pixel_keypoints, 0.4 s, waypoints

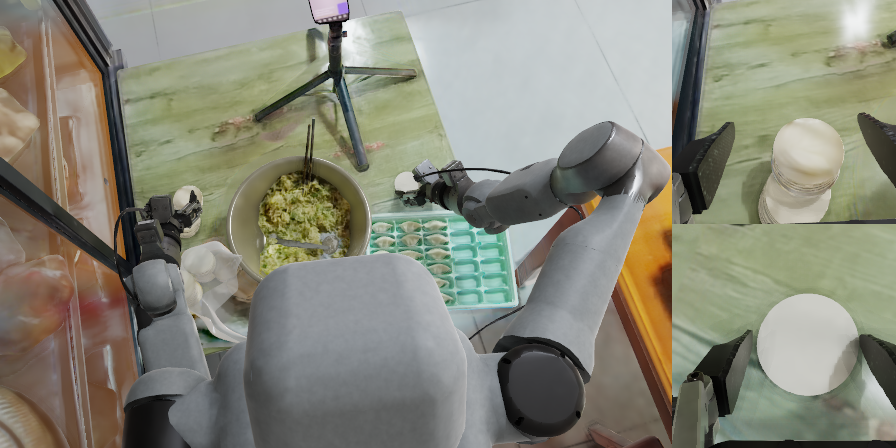R 176 -97 1407, -39 -18 90, 77 -61 21, 72. L -355 -63 1268, -11 -57 82, 99 -13 3, 77. Camera 1300, -1 -34 -94

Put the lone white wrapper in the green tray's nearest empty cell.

R598450499559457500584426499 L333504500364453500317462500
